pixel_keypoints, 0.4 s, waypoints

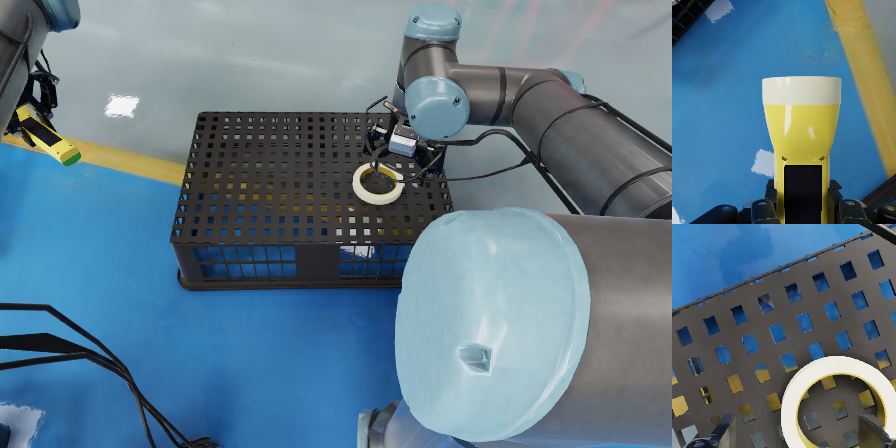R 124 -94 819, -4 59 81, -94 -29 17, 88. L -524 -160 730, -4 59 81, 57 -65 50, 35. Camera 794, 3 -59 -81

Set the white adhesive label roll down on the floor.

R572379540580453539546437531 L163274500210360488199369512
